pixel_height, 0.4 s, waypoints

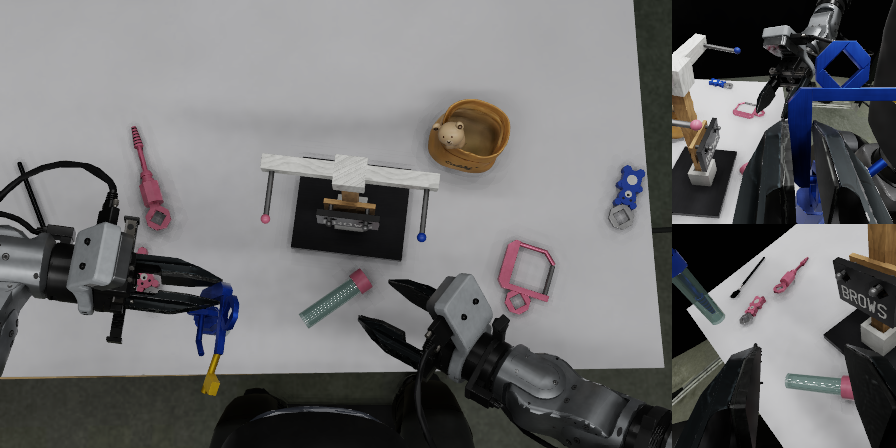R 47 873 81, -80 35 49, 59 34 73, 46. L -110 758 82, 98 16 -11, -9 -13 -99, 13. Camera 1028, 0 98 18, 100 0 0

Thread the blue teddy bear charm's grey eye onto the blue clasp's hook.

R475290110490554484501 L208291270500500500487
